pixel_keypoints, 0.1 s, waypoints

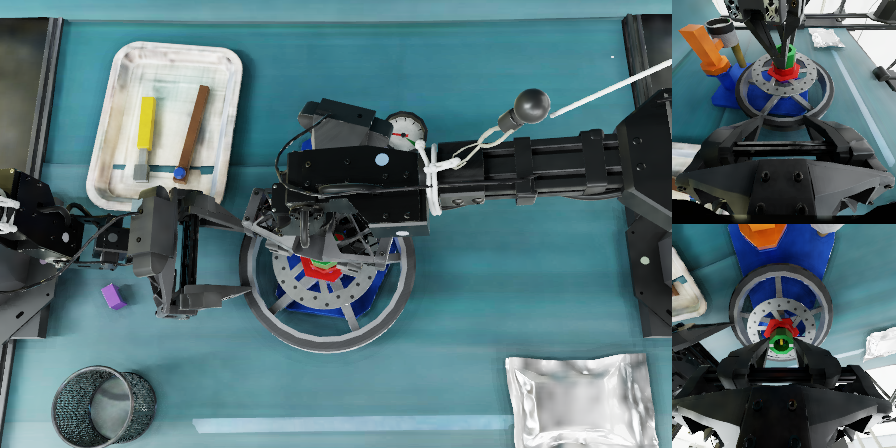R -14 29 685, 5 29 96, 96 25 -12, 38. L -114 43 733, 90 12 42, 1 96 -29, 69. Camera 775, -1 -28 -96

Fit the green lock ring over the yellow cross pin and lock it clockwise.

R481493501481535497497541505 L309538502407610502409501503
